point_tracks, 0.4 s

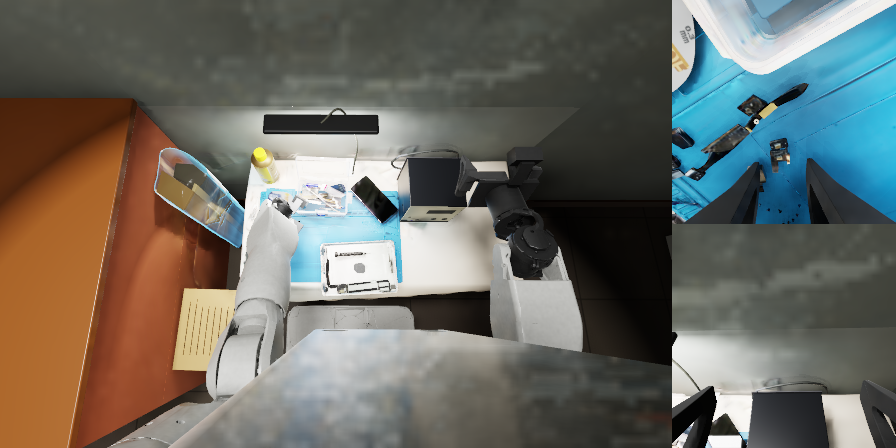R 294 -122 643, -2 -80 60, 100 -1 2, 89. L -158 27 1078, -1 26 97, 84 52 -13, 29. Base. Head 0 75. Camera 1072, 0 -26 -97
0: (507.7, 209.0, 0.572)
1: (459.7, 161.1, 0.642)
2: (515.5, 160.9, 0.644)
10: (282.0, 222.5, 0.962)
11: (293.6, 236.2, 1.075)
12: (281.2, 228.4, 1.081)
base: (0.000, 0.000, 0.000)
head: (0.000, 1.305)

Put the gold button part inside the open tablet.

0: (507.6, 209.1, 0.572)
1: (459.6, 161.1, 0.643)
2: (515.5, 161.0, 0.644)
10: (282.8, 222.5, 0.963)
11: (294.6, 236.2, 1.075)
12: (282.0, 228.2, 1.082)
base: (0.000, 0.000, 0.001)
